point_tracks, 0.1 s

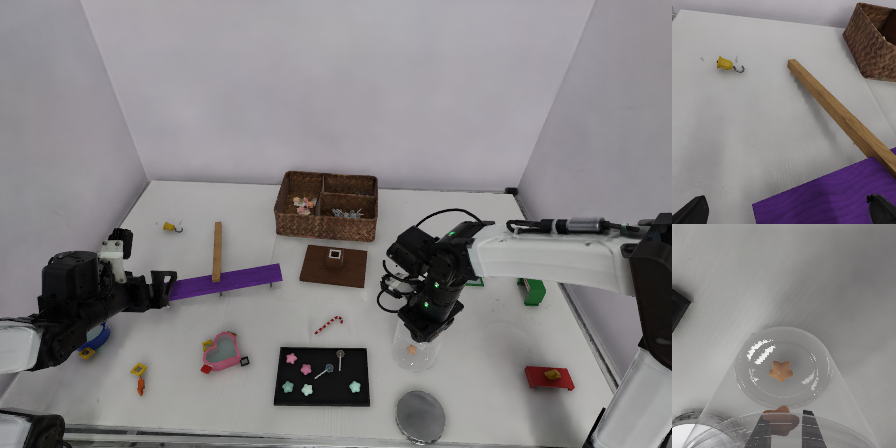R 156 205 711, -8 70 71, 77 -40 49, 16. L -370 105 751, 16 -22 96, 99 -2 -17, 93. Camera 691, 2 -74 -67
0: (436.9, 297.8, 0.626)
1: (413.2, 339.4, 0.702)
2: (426.2, 328.8, 0.720)
10: (103.0, 302.7, 0.636)
11: (174.7, 277.2, 0.742)
12: (122.9, 277.0, 0.761)

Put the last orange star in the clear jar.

0: (434.7, 302.7, 0.632)
1: (412.2, 342.6, 0.709)
2: (423.5, 333.1, 0.725)
10: (103.0, 302.8, 0.636)
11: (174.7, 277.2, 0.742)
12: (122.9, 276.9, 0.761)
